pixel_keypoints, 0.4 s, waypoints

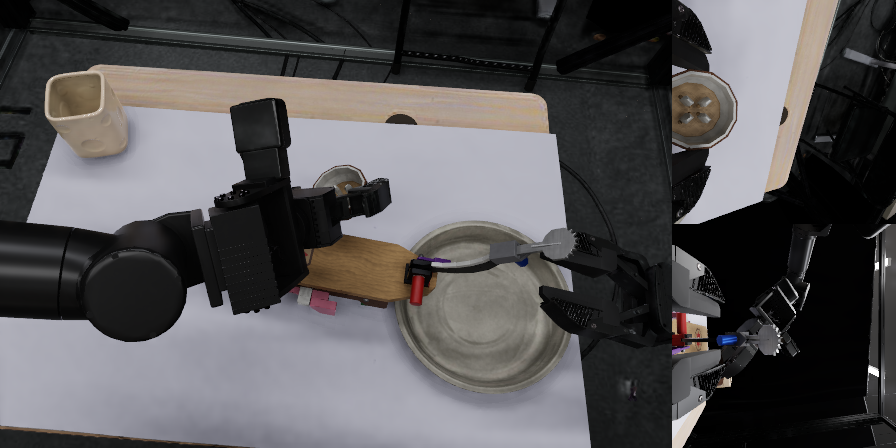R 232 54 584, -95 -27 -17, 18 -89 42, 34. L 10 -44 687, 35 -28 89, 92 -6 -39, 72. Camera 759, 0 -41 -91

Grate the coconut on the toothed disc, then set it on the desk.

R811716412698704439701628459 L434521445519479434486485431
